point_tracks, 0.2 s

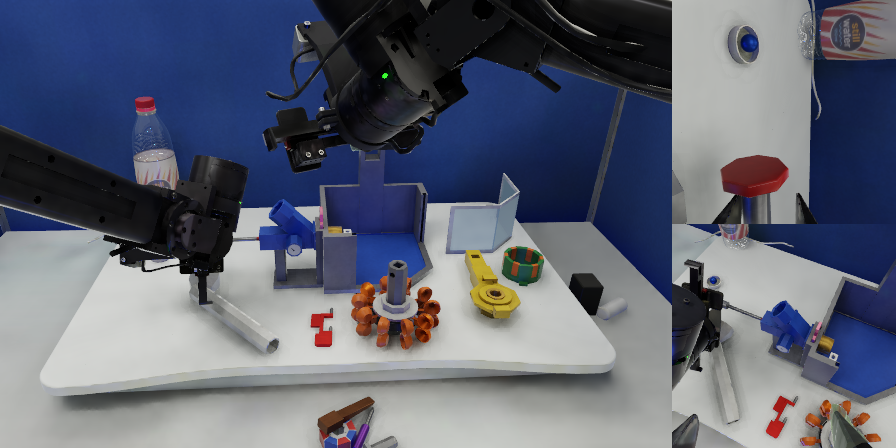R -7 -76 534, -37 18 91, 88 -23 41, 64. L -195 20 755, -30 2 95, -3 -100 2, 28. Camera 465, 0 -88 -48
0: (383.1, 103.0, 0.425)
1: (291.3, 156.4, 0.517)
2: (365.3, 142.0, 0.552)
10: (204.7, 237.9, 0.640)
11: (199.3, 220.9, 0.755)
12: (200.1, 254.7, 0.754)

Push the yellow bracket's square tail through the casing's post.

0: (408.5, 128.5, 0.439)
1: (307.7, 175.2, 0.530)
2: (394.6, 158.3, 0.569)
10: (206.6, 238.9, 0.621)
11: (200.4, 221.8, 0.736)
12: (201.1, 256.6, 0.735)
